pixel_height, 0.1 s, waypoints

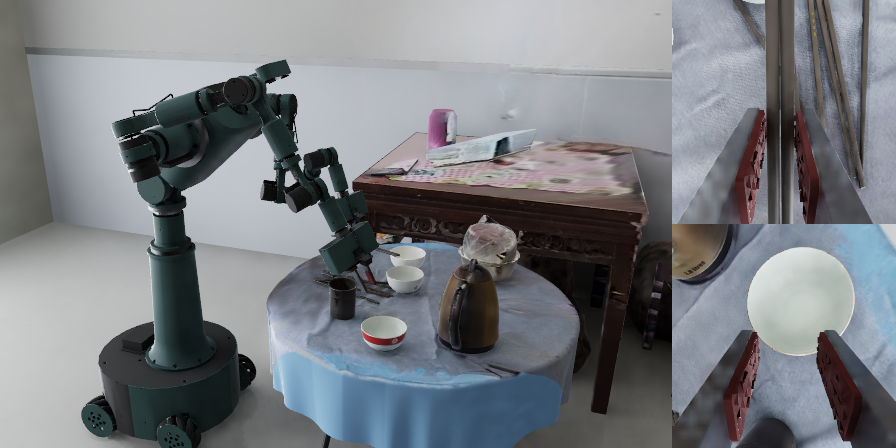R 81 707 1485, 44 89 -14, -70 23 -68, 27. L 65 740 1884, 28 93 -22, -62 0 -78, 12. Camera 880, 0 34 94, 100 0 0

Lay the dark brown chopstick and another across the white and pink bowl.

R367285171500502499500 L364231164500498499488
